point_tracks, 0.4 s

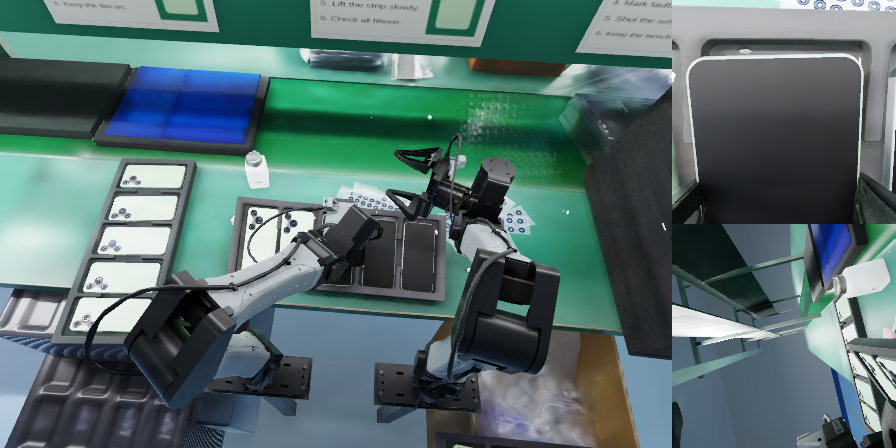R 122 -99 772, -86 -41 29, -8 68 73, 98. L 3 40 847, 4 -12 99, 100 5 -3, 70. Camera 832, 1 -51 -86
0: (454.4, 198.2, 0.737)
1: (403.1, 150.6, 0.729)
2: (391.8, 196.2, 0.815)
10: (335.0, 252.9, 0.728)
11: (357.9, 243.3, 0.845)
12: (316.8, 241.0, 0.848)

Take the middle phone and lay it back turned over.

0: (454.3, 198.3, 0.737)
1: (403.1, 150.6, 0.729)
2: (391.8, 196.3, 0.815)
10: (336.7, 248.2, 0.726)
11: (355.5, 237.3, 0.844)
12: (318.7, 235.6, 0.844)
